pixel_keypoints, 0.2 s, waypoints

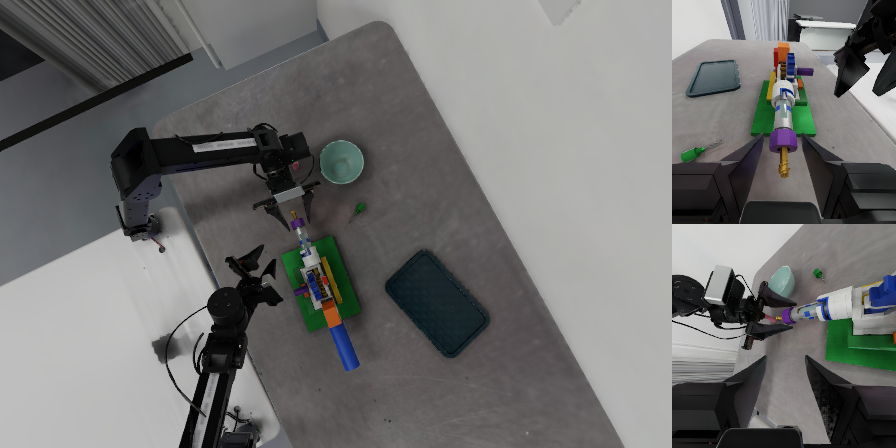R -165 76 791, 25 -71 66, 40 69 60, 50. L -96 -3 847, 30 87 39, -93 36 -8, 48. Camera 936, 0 -11 -99

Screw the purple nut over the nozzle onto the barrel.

R409613500422531497439562502 L445432503458499508467494503
